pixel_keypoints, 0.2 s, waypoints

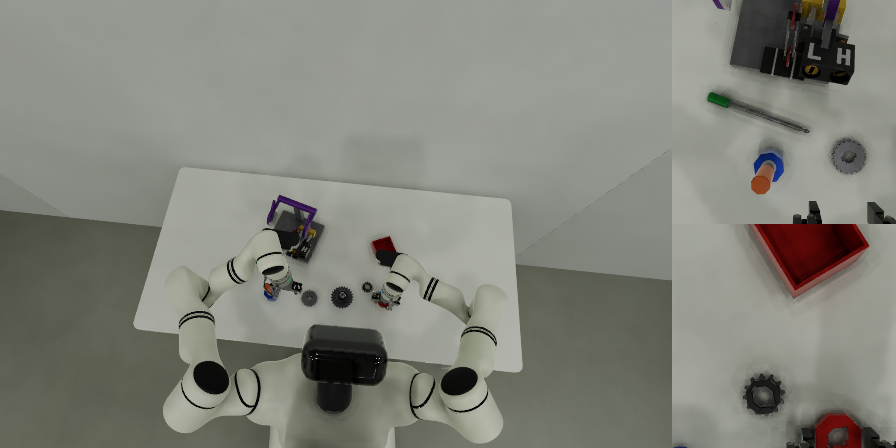R 158 254 1267, -1 38 92, 98 19 -7, 47. L -138 187 1113, 0 38 92, 98 19 -8, 42. Camera 1282, 1 -38 -92

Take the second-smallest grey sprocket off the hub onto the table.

R553604500537612501560620500 L447578498464598498440591498
